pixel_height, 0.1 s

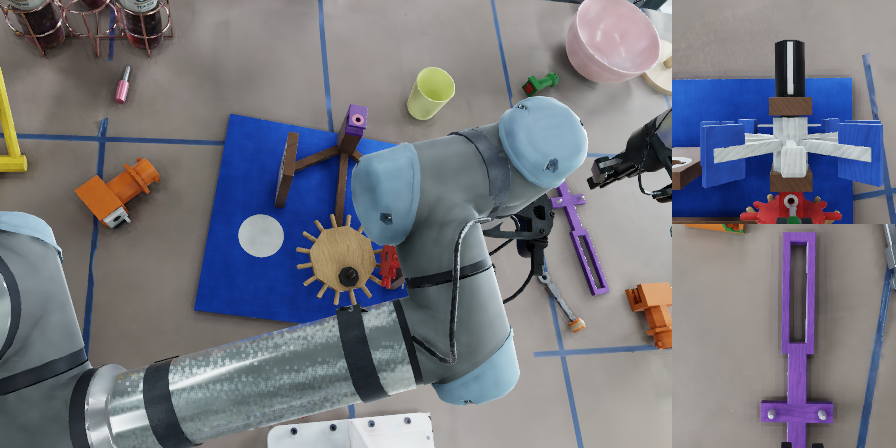R 647 749 396, 0 100 0, -97 0 -22, 17. L 253 654 218, 0 100 1, -10 1 -100, 12. Camera 850, 19 92 34, 98 -20 0

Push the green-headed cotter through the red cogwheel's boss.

L417247189501500503488
